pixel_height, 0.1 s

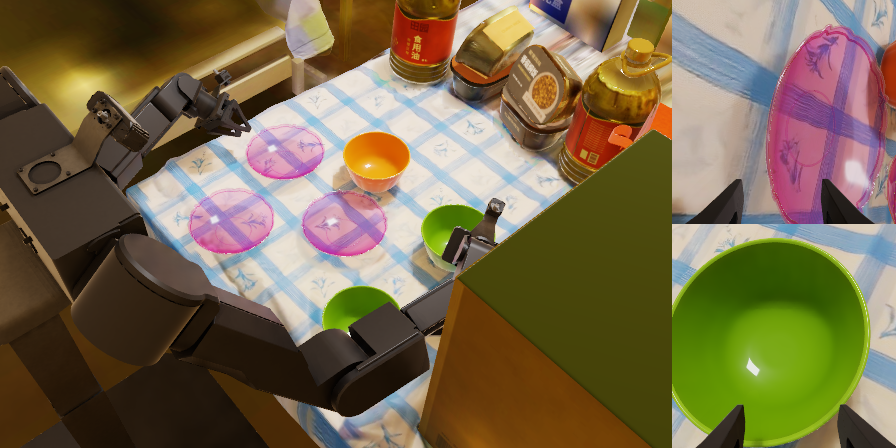R 262 1059 806, 8 73 68, 92 21 -34, 46. L -210 1099 1177, 74 67 -2, 62 -69 -36, 40. Camera 1169, 1 77 63, 100 -1 0

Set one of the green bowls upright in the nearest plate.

R472246114500504500499 L242130070500500500499
